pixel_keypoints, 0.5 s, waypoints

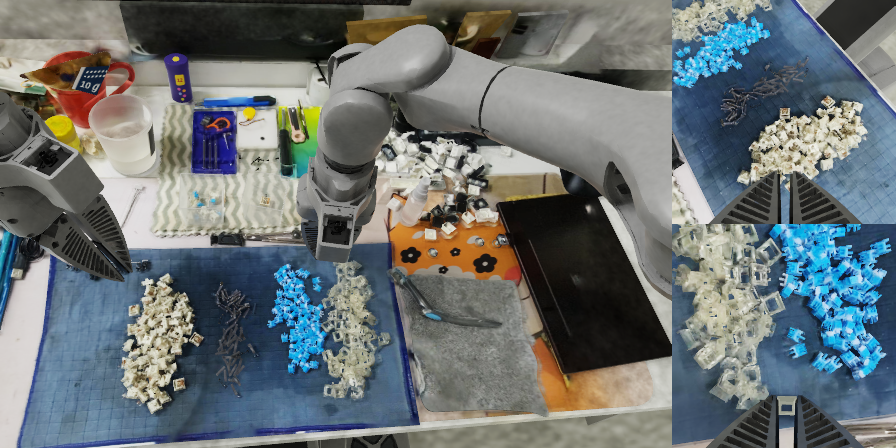R -17 41 842, -12 50 86, -99 -12 -6, 12. L -267 54 681, 27 65 71, -47 73 -49, 8. Camera 764, 12 -50 -86

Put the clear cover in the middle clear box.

R498460470499527474480524474 L221467500276577502289555498
